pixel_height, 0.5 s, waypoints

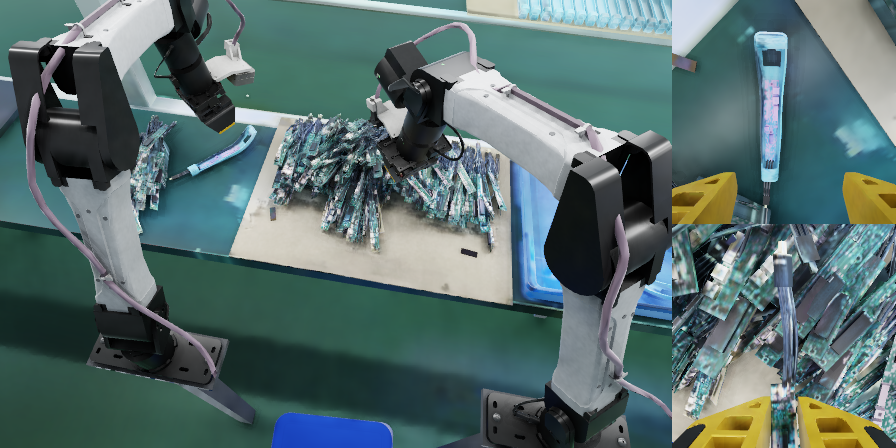R 118 593 466, -4 97 24, 87 -8 49, 12. L -228 590 586, 11 99 6, 64 -3 -77, 54. Camera 718, 0 86 51, 100 0 0

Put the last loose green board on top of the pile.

R409139131506509504488 L224121097499509505497
